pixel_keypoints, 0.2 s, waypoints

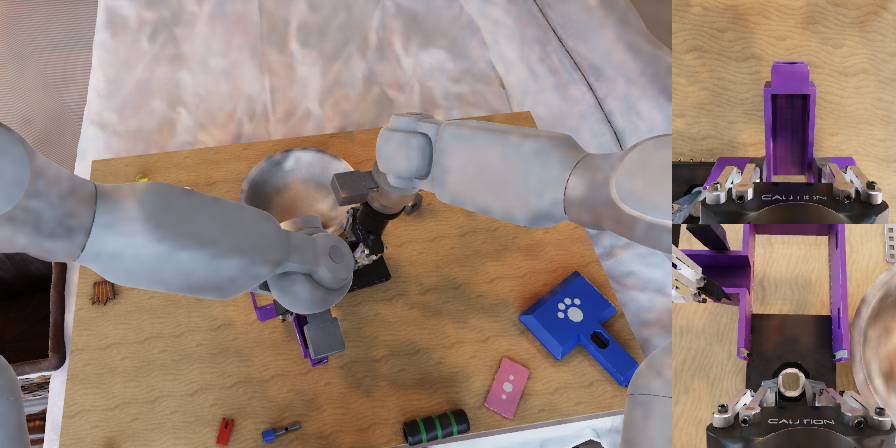R 22 70 945, -27 58 77, -31 -81 50, 27. L -54 143 884, -9 31 95, -95 26 -17, 42. Camera 977, 0 -53 -85

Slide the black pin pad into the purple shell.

R529502499510573502505549495 L470609500454635501481622499
